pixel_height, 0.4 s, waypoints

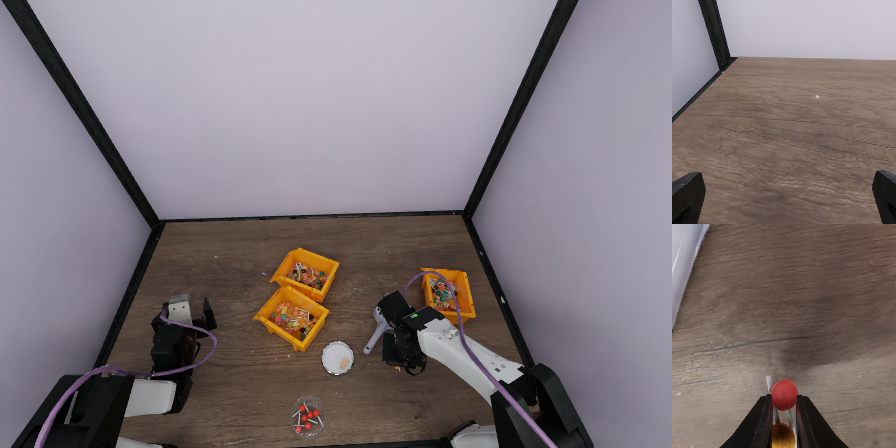R 171 836 280, 0 100 8, 99 2 -15, 12. L -383 775 395, -26 23 94, 97 5 25, 87. Camera 873, 1 75 66, 100 -1 0

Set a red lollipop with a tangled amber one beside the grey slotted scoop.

R398364029495498502497 L188306097500500500501
